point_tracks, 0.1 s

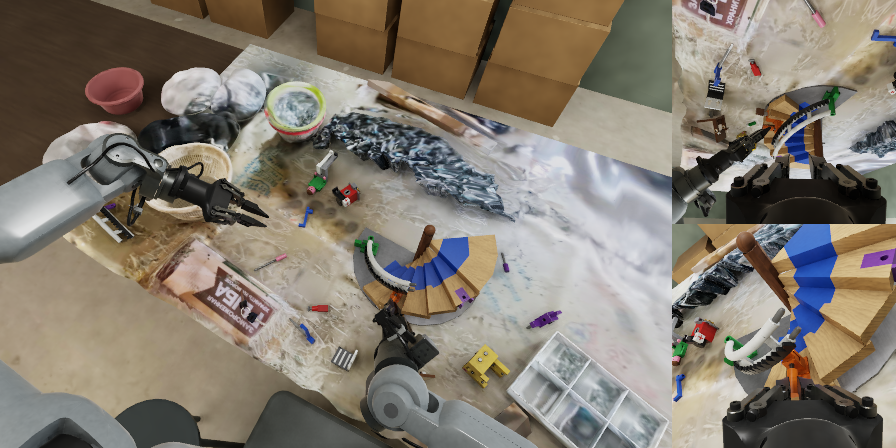R 129 180 919, 9 -32 94, 71 68 17, 11. L -153 -8 832, 82 38 43, 12 -84 52, 23. Camera 949, 0 -53 -85
0: (394.4, 332.3, 0.806)
1: (387.3, 297.7, 0.916)
2: (396.5, 306.5, 0.921)
10: (207.7, 196.4, 0.781)
11: (265.0, 211.4, 0.843)
12: (260.6, 228.8, 0.821)

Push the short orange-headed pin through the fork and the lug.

0: (395.4, 331.1, 0.809)
1: (390.1, 297.8, 0.919)
2: (396.1, 303.3, 0.923)
10: (207.8, 196.4, 0.781)
11: (265.1, 211.3, 0.843)
12: (260.6, 229.1, 0.820)
